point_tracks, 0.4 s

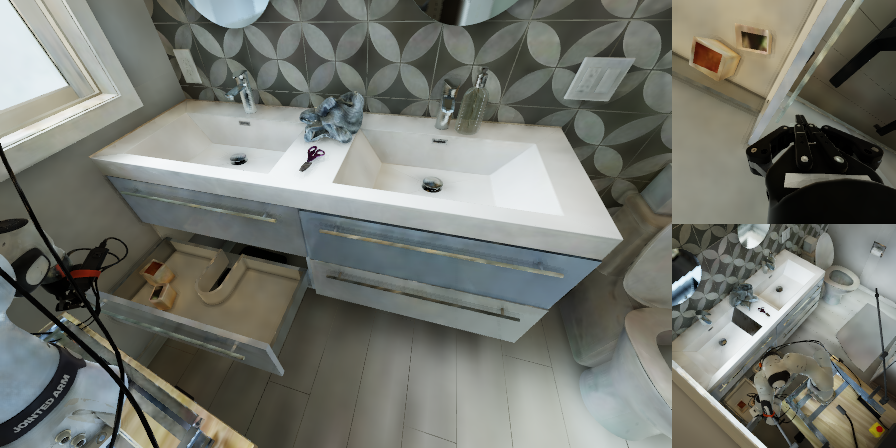R -780 248 840, -13 72 69, 22 70 -68, 4. Camera 451, -5 -70 -71
0: (62.8, 282.1, 0.758)
1: (86.0, 300.7, 0.849)
2: (82.8, 307.6, 0.832)

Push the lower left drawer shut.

0: (62.7, 295.6, 0.774)
1: (87.6, 311.2, 0.868)
2: (84.8, 318.2, 0.852)
